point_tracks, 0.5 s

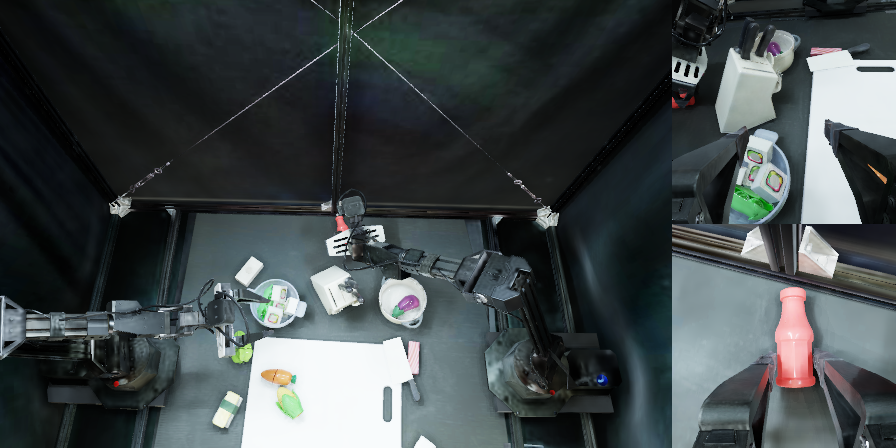R 25 30 1359, -27 -19 95, 95 -23 22, 28. L -151 202 1100, 91 2 42, 14 93 -35, 60. Camera 1256, 2 -44 -90
0: (359.1, 245.2, 1.246)
1: (336.9, 237.1, 1.354)
2: (353.7, 233.0, 1.364)
10: (211.0, 319.9, 1.051)
11: (268.4, 334.9, 1.087)
12: (265.0, 298.6, 1.114)

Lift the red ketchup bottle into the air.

0: (362.8, 244.6, 1.221)
1: (343.8, 234.9, 1.331)
2: (350.9, 233.2, 1.336)
10: (211.0, 319.9, 1.050)
11: (268.5, 334.9, 1.086)
12: (265.0, 298.5, 1.114)
